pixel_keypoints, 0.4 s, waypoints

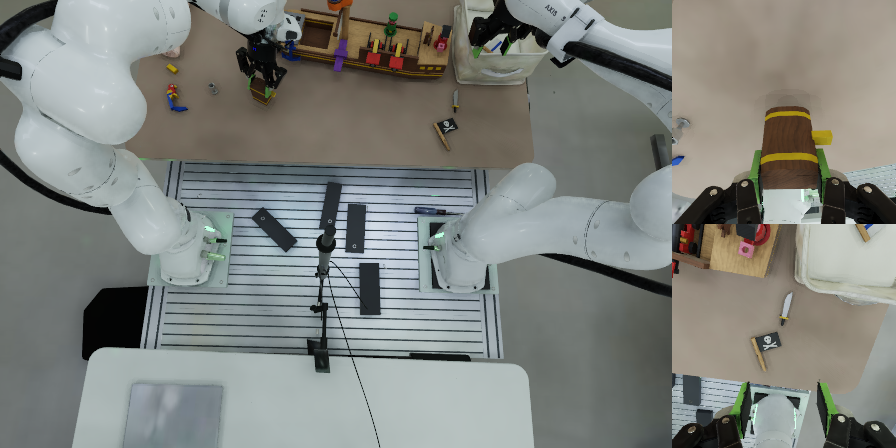R 363 -412 883, -1 25 97, 99 -14 5, 62. L -213 -380 1045, -22 48 85, 88 47 -4, 47. Camera 1003, 1 -25 -97

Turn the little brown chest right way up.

R676180500634244499670238500 L449269502440310511431305498
